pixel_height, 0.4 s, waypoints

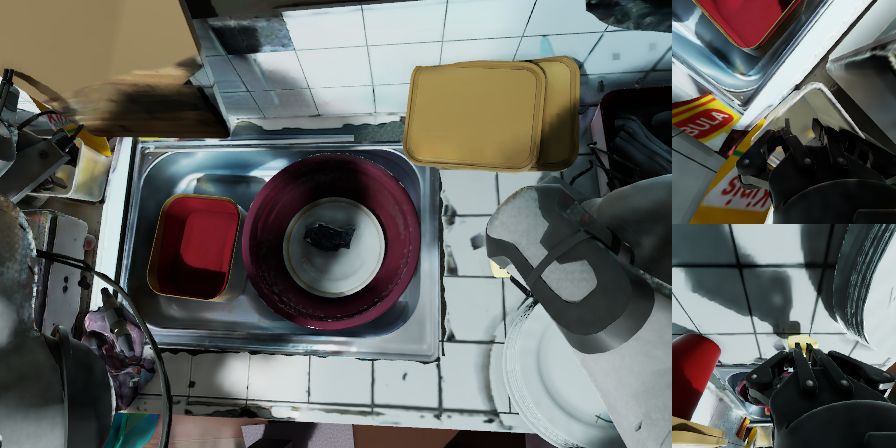R 166 778 121, -32 95 1, -4 0 -100, 14. L -618 749 301, 1 100 3, -77 2 -63, 46. Camera 916, -14 96 24, 99 14 0

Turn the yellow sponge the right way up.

R506261139500500500486 L070176168499500500517
